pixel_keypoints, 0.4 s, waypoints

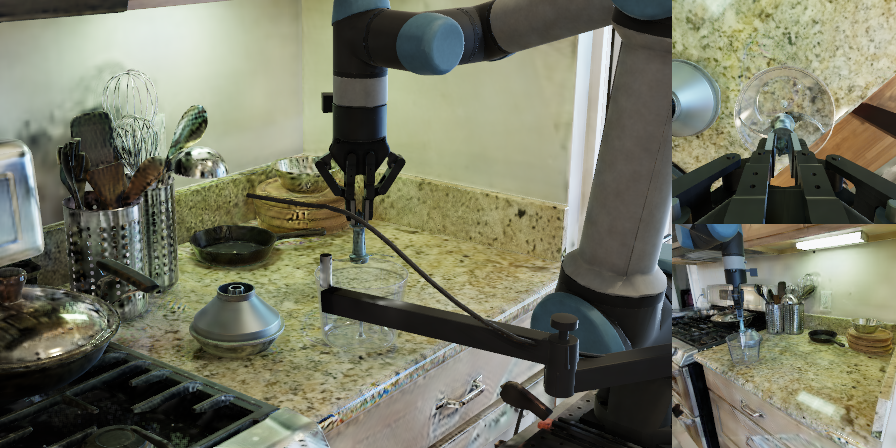R 33 -19 1454, 0 95 30, 99 -4 11, 12. Camera 620, 0 -95 -30

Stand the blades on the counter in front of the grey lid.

R461393420456525423471525422
